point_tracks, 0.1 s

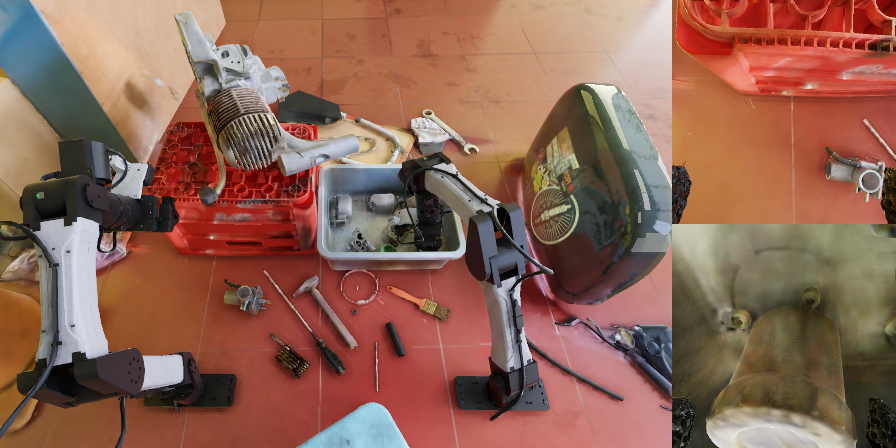R 257 47 1004, 24 69 69, 24 -73 64, 81. L -371 -12 754, 4 8 100, 100 -1 -4, 94. Camera 937, -1 -54 -84
0: (428.3, 209.5, 0.922)
1: (430.0, 256.1, 0.972)
2: (432.9, 227.5, 1.037)
10: (114.7, 211.1, 0.634)
11: (180.0, 217.7, 0.751)
12: (124.7, 218.1, 0.756)

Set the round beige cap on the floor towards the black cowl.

0: (429.6, 210.5, 0.924)
1: (431.2, 251.0, 0.987)
2: (433.2, 233.8, 1.026)
